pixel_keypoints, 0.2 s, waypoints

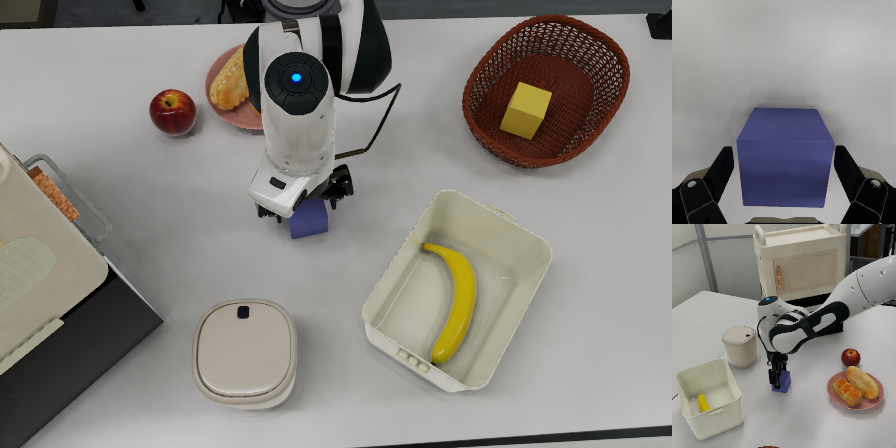R -49 -21 916, -1 39 92, -96 24 -12, 88. Camera 858, 2 -42 -91

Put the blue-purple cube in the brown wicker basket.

R467429503489475499450489504
